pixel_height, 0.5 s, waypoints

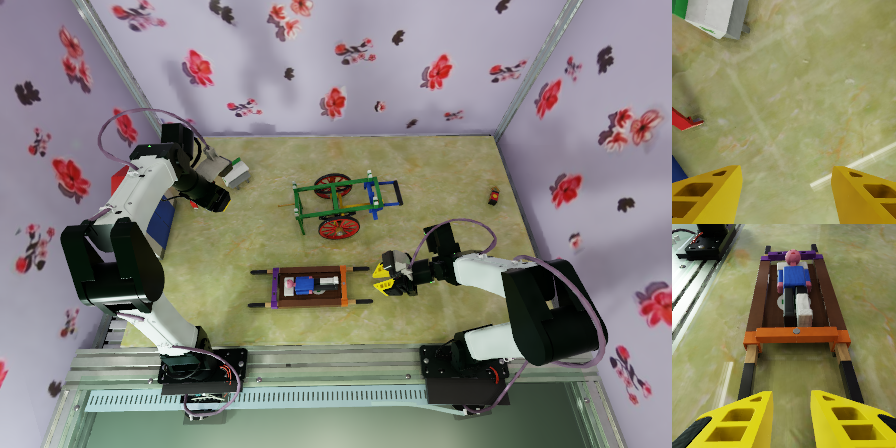R 104 780 291, -90 43 -4, -4 0 100, 22. L -321 705 488, 9 95 28, 88 6 -48, 51. Camera 847, 0 86 50, 100 0 0

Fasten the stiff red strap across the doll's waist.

R378280067500500500501 L191178108517452488499
